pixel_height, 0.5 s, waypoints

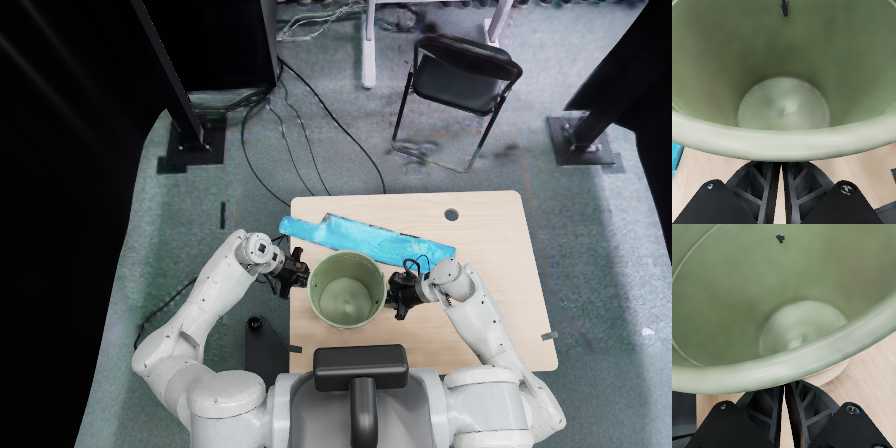R 128 1189 257, -66 75 -5, 26 29 92, 0. L -72 1188 311, 59 79 -17, -26 -1 -96, 0. Camera 1316, 0 92 39, 100 0 0

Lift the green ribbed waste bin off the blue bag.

R378301142511500498501 L317285143511501496500
